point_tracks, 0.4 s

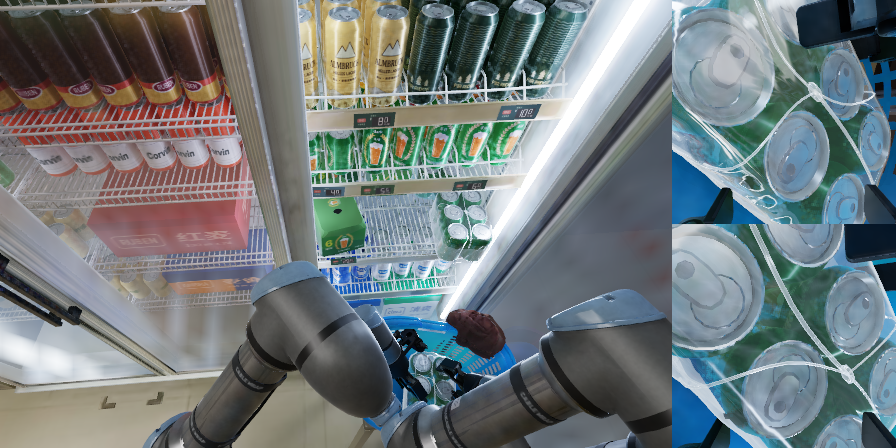R 323 457 1026, -35 24 90, -57 -82 0, 87. L 223 486 997, 49 81 33, 43 11 -90, 87. Camera 890, 0 -60 -80
0: (475.8, 387.6, 0.918)
1: (457.0, 395.4, 1.026)
2: (436.1, 365.2, 1.026)
10: (396.4, 366.3, 0.958)
11: (427.0, 405.6, 0.949)
12: (403.1, 385.0, 1.045)

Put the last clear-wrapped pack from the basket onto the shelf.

0: (474.2, 387.7, 0.918)
1: (455.5, 395.3, 1.027)
2: (434.7, 365.2, 1.026)
10: (398.4, 365.9, 0.958)
11: (429.1, 405.1, 0.950)
12: (404.9, 384.6, 1.046)
